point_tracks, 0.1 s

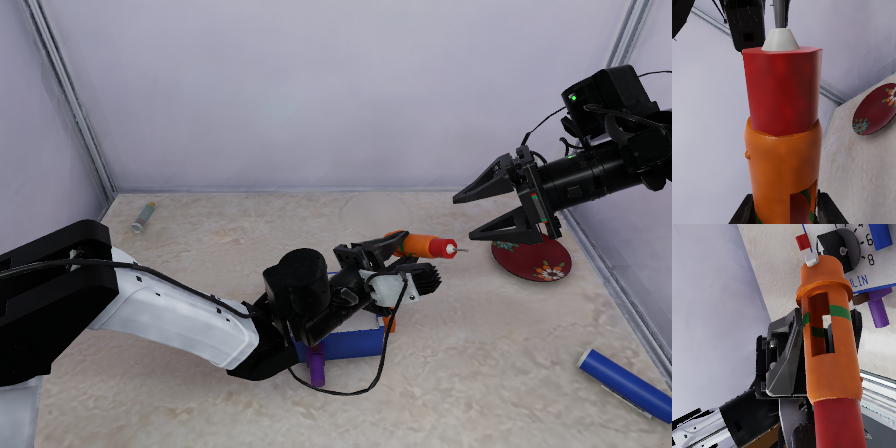R 168 -11 551, -85 33 42, 47 83 31, 51. L 99 34 623, 76 -50 43, 42 87 27, 32. Camera 665, 0 -77 -64
0: (573.1, 180.1, 0.501)
1: (459.5, 191.6, 0.540)
2: (480.8, 238.5, 0.562)
10: (341.9, 295.7, 0.572)
11: (412.2, 263.2, 0.630)
12: (398.6, 232.2, 0.617)

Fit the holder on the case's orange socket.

0: (573.0, 180.1, 0.501)
1: (459.5, 191.5, 0.540)
2: (480.7, 238.4, 0.562)
10: (343.3, 284.4, 0.560)
11: (410.6, 239.2, 0.610)
12: (404.8, 227.0, 0.604)
